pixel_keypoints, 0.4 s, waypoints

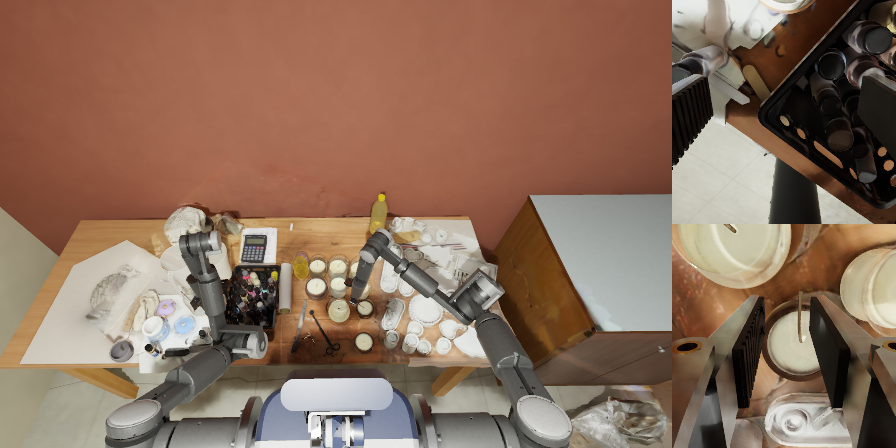R 74 286 1272, -7 58 81, 44 -71 55, 25. L -416 283 1184, 1 68 74, 75 -49 44, 74. Camera 1277, 0 -62 -79

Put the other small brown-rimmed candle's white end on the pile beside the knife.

R526591509519621505525602510 L373592500394607500370631500
